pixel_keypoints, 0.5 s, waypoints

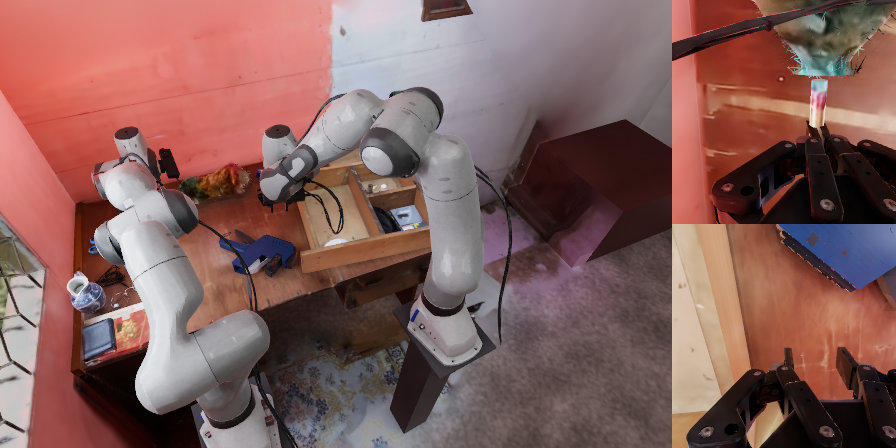R -192 -54 1379, -10 58 81, -98 10 -19, 44. L -646 -87 1484, -9 53 84, 45 77 -44, 4. Camera 1094, 0 -67 -74

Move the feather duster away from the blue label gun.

R430499443443539434428532452 L318447523330483518326468526
